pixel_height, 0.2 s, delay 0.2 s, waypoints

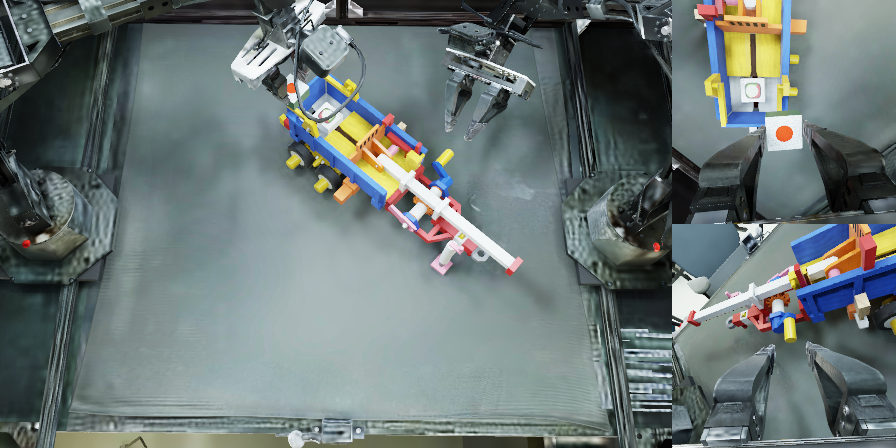R 197 872 490, -44 46 -77, -67 40 62, 29. L -60 791 514, 18 97 -18, -62 -3 -78, 36. Camera 993, 0 93 35, 100 0 0

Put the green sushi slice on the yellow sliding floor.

R460129121500500501501 L334099202500498499464
